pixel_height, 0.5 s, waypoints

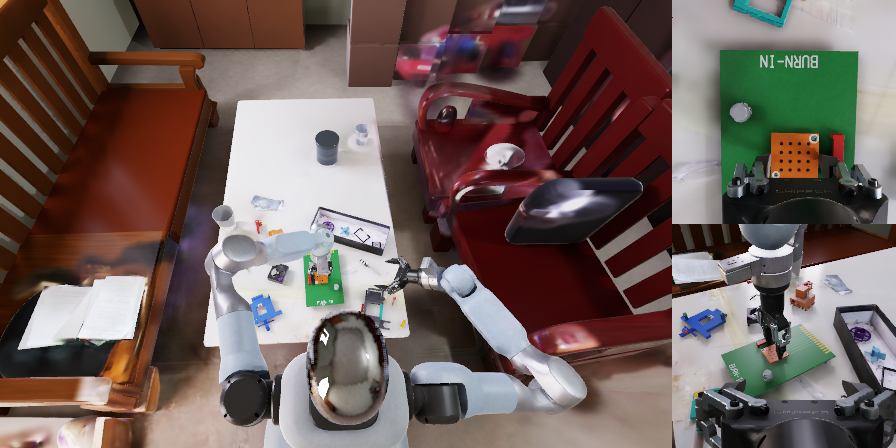R 181 1171 528, -73 60 34, 43 0 90, 103. L -36 1347 591, 0 100 0, -99 0 -11, 53. Camera 1383, 2 85 53, 100 -2 0

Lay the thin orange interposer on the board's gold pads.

R379273212500500500500 L321277032500500500459
